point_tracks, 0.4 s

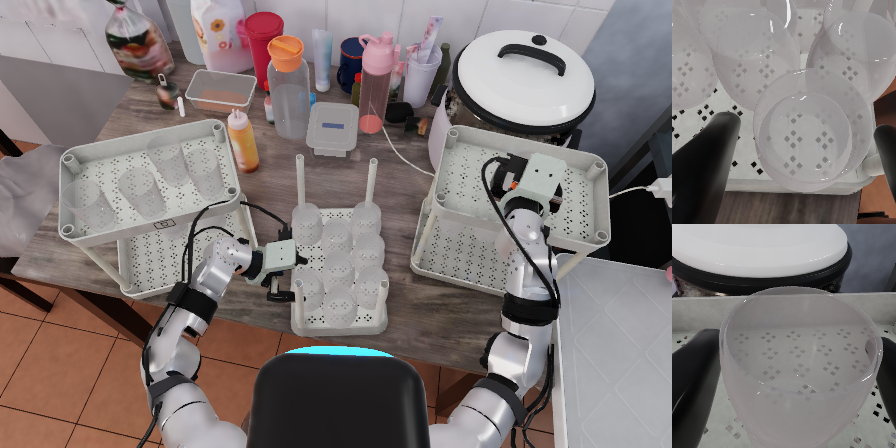R 327 -89 739, 38 -66 65, 92 34 -19, 69. L -68 107 844, 74 32 60, 3 87 -49, 67. Camera 907, 2 -51 -86
0: (521.0, 217.5, 0.662)
1: (502.1, 163.4, 0.748)
2: (554.9, 179.8, 0.731)
10: (248.1, 263.0, 0.772)
11: (300.7, 300.7, 0.822)
12: (301.4, 259.0, 0.865)

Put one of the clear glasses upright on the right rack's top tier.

0: (516.4, 220.3, 0.670)
1: (502.2, 167.5, 0.754)
2: (546.2, 181.2, 0.740)
10: (253.8, 267.1, 0.783)
11: (305.3, 304.1, 0.833)
12: (305.8, 263.1, 0.876)
